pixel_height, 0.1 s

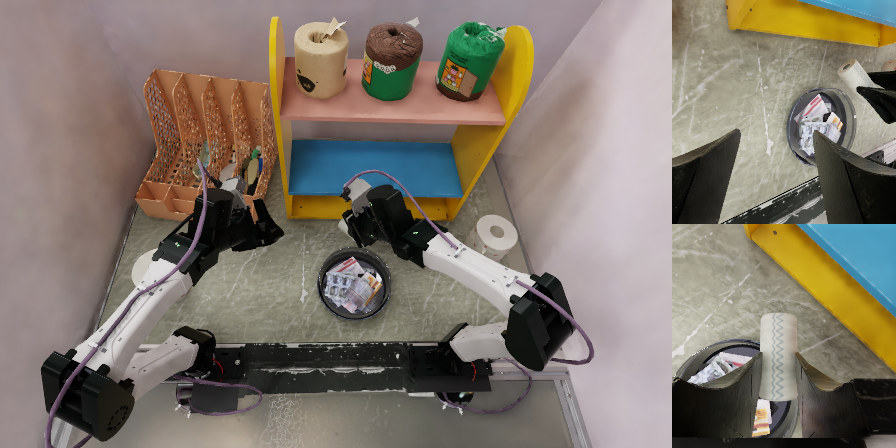R 81 789 473, -51 62 60, 73 -6 68, 29. L -130 749 429, 43 59 68, 85 -51 -9, 69. Camera 944, 4 85 52, 100 -4 0

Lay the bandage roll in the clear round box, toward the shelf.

R353239141495463497497 L267233195500500500499
